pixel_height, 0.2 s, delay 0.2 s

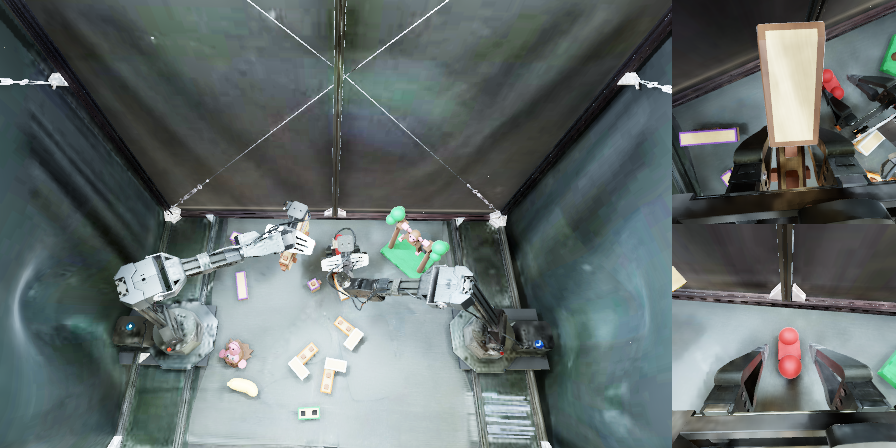R 32 1192 520, -13 49 86, 99 2 14, 54. L -107 1102 498, 17 87 46, 94 1 -35, 31. Camera 1241, 1 89 45, 100 -2 0

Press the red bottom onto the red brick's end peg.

R340244017500500498501 L297240140500500500469
